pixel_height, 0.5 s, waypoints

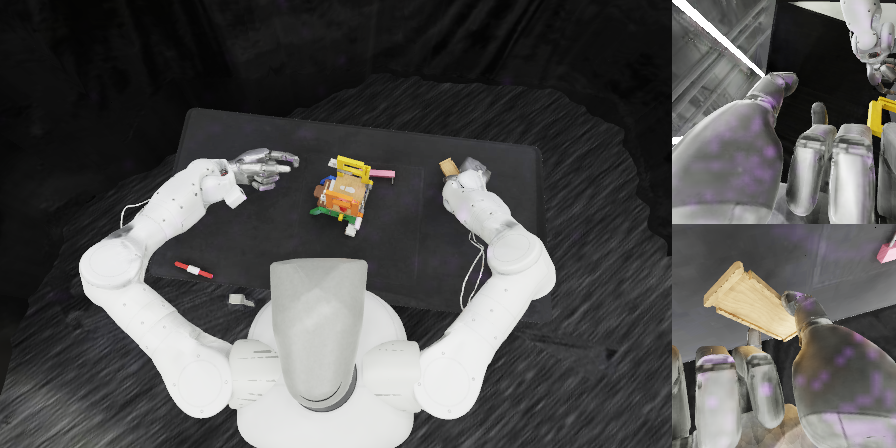R 364 1214 532, -12 98 18, -82 1 -58, 40, tips -48 -72 200, -47 -123 201, -24 -78 98, -3 -82 92, 18 -87 80. L -121 955 445, 92 -24 -31, 38 71 59, 31, tips -45 73 197, -45 112 197, -25 75 101, -5 78 96, 15 80 86. Camera 1288, -1 96 30, 100 1 0

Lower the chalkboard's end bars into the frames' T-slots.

R417172207523437506460r500500500 L291167333500500500502t500501500i500499500l500500500
